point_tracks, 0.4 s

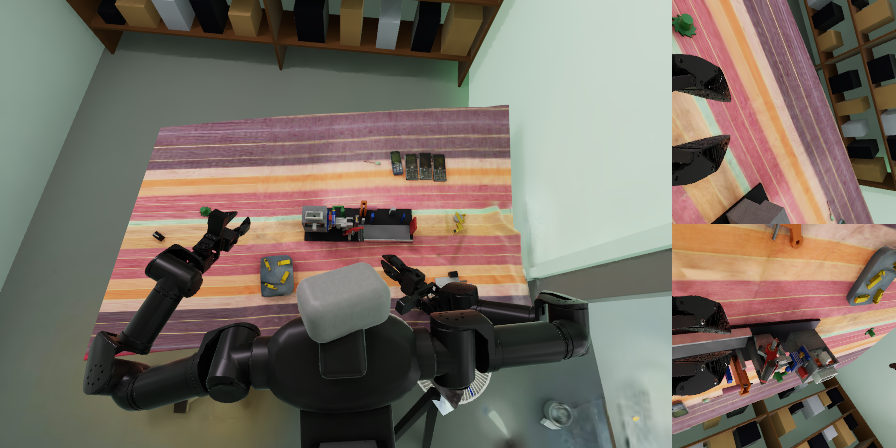R 176 130 1182, -60 -49 63, 13 -83 -54, 20. L -333 -27 1144, 22 -50 84, 91 41 0, 38. Camera 1286, -2 -30 -96
0: (408.8, 279.6, 1.107)
1: (383.2, 263.9, 1.193)
2: (385.4, 255.5, 1.172)
10: (224.2, 234.5, 1.044)
11: (249.1, 219.8, 1.144)
12: (234.0, 213.1, 1.144)

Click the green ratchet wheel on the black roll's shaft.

0: (408.8, 279.6, 1.107)
1: (383.2, 264.0, 1.193)
2: (385.5, 255.4, 1.171)
10: (219.5, 236.2, 1.051)
11: (243.6, 220.1, 1.151)
12: (227.8, 214.4, 1.150)
